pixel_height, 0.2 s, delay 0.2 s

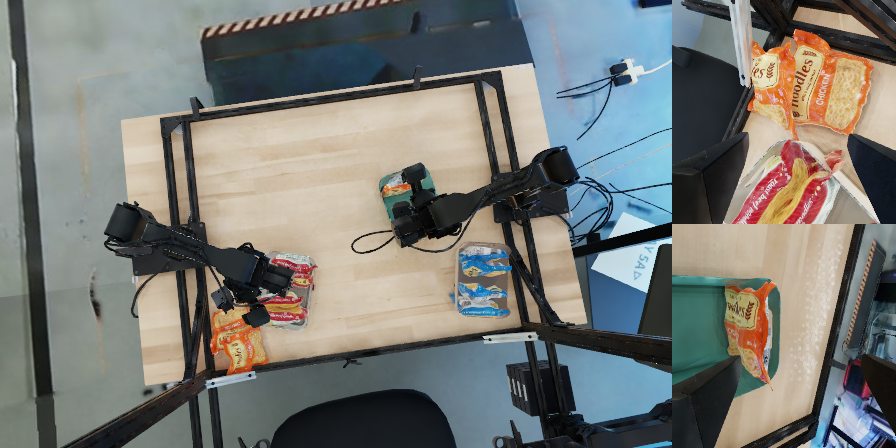R 187 1261 285, -25 77 59, -28 -64 71, 79. L -224 1301 -21, -17 82 -54, -52 39 76, 66. Camera 1448, 0 99 15, 100 0 0

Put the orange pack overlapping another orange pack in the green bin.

R411186187500500500501 L243312143494502501501
